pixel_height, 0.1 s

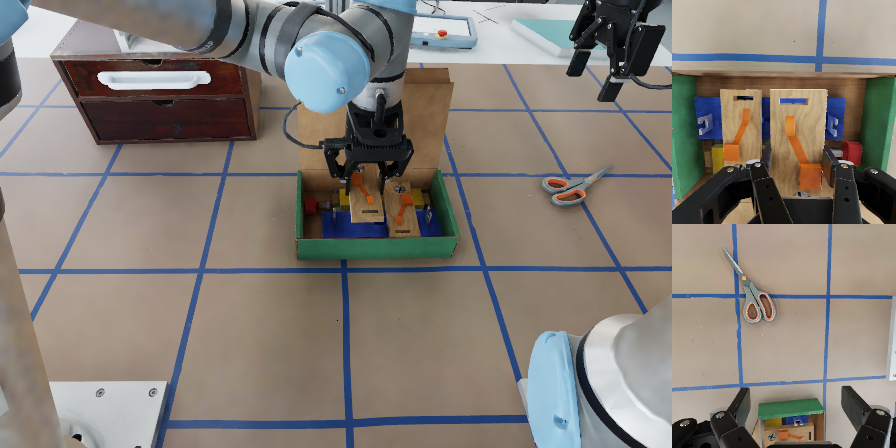R 379 316 540, 0 99 -14, 4 -14 -99, 88. L 59 487 499, 0 100 -1, -100 0 -5, 52. Camera 577, 2 76 65, 100 -2 0

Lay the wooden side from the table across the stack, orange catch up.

R588089261500500500501 L364193078500500500460
